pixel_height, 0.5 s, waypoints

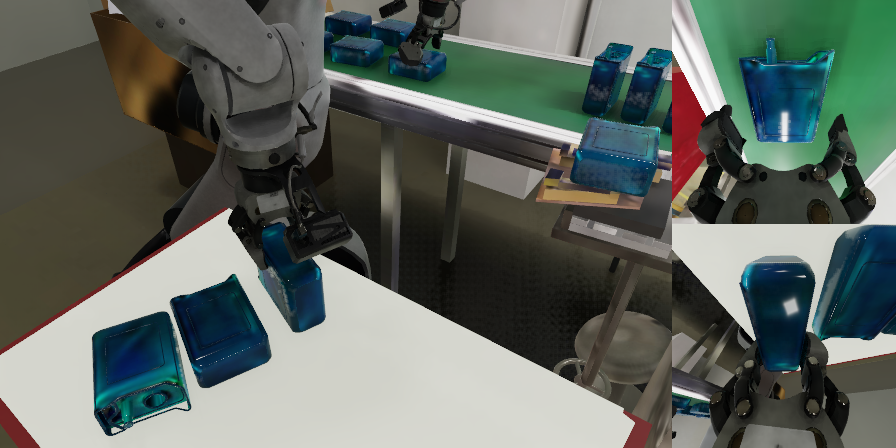R -99 431 502, 0 100 0, -87 0 -49, 52. L 189 459 1254, -17 98 12, 62 1 78, 120. Camera 501, -3 61 79, 100 5 0

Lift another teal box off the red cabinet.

R277245082500500500459 L422051059500500500501
